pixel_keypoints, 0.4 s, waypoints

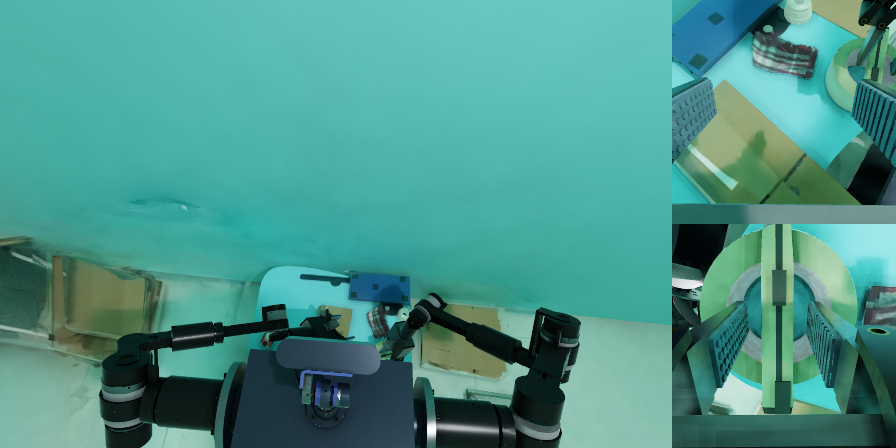R 200 486 1483, -14 58 80, -25 -81 54, 40. L 36 375 1429, 58 13 80, 51 71 -49, 83. Camera 1572, 1 -56 -83

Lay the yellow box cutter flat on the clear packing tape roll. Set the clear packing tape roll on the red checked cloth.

R562677497557707495549679500 L490659500518675499502635502
